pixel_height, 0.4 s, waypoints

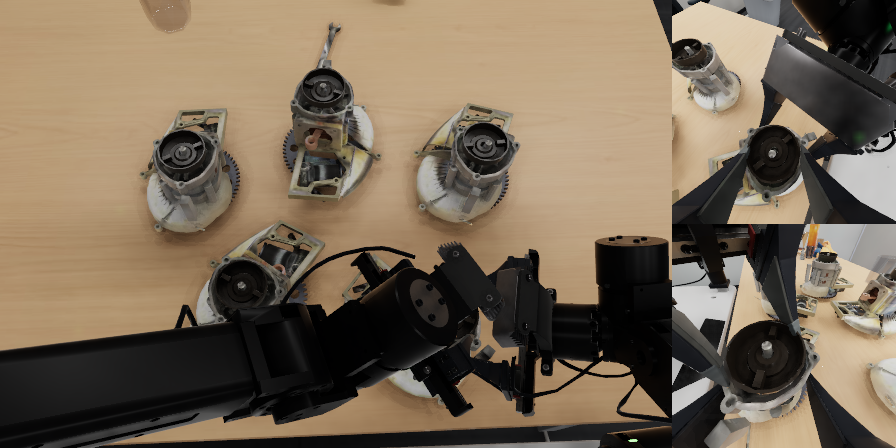R 143 620 162, -89 43 16, 18 0 98, 68. L 124 575 161, 65 65 38, 50 0 -86, 51. Camera 709, 1 91 42, 100 -1 0

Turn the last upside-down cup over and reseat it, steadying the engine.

R457326089500500500485 L446316131500501501465
